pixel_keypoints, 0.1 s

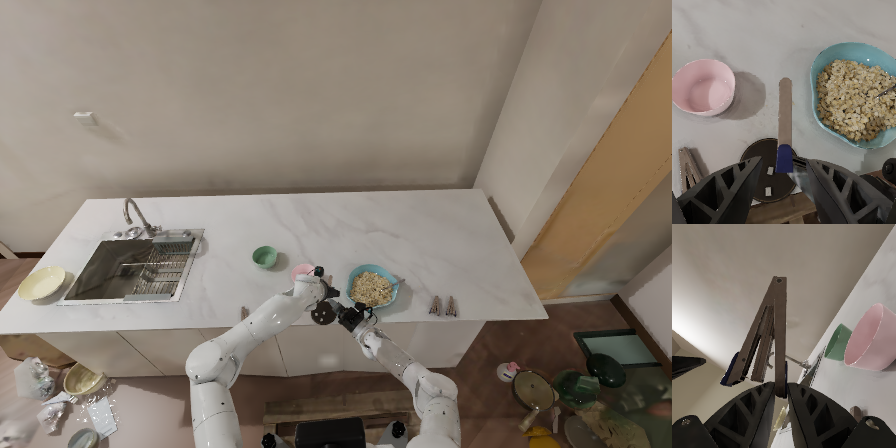R -29 294 1272, -73 -60 33, 16 32 93, 7. L -44 250 1208, 18 17 97, 97 11 -20, 31. Camera 1250, -2 -69 -72

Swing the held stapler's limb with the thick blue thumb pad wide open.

R515643500492610504493611496 L481604498496605497480602499
